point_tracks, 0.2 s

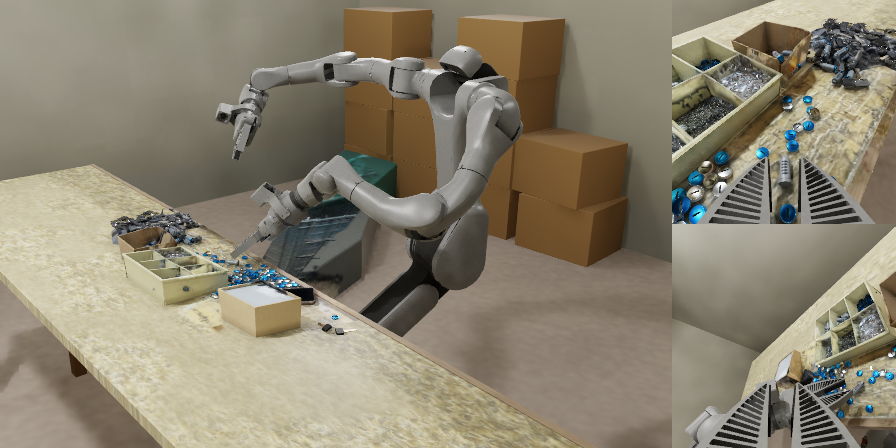R -280 -205 2074, -3 61 -79, -42 71 56, 23. L -269 75 1988, -72 56 41, 26 -33 91, 29. Camera 797, 0 -94 -34
0: (244.1, 131.5, 2.169)
1: (241.2, 146.8, 2.062)
2: (236.0, 158.4, 2.086)
10: (267.9, 226.7, 1.939)
11: (241.5, 248.0, 2.011)
12: (234.7, 254.4, 1.966)

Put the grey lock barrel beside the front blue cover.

0: (244.0, 131.5, 2.169)
1: (241.2, 146.7, 2.061)
2: (235.9, 158.4, 2.086)
10: (266.5, 229.2, 1.943)
11: (240.3, 250.2, 2.015)
12: (233.3, 257.0, 1.969)
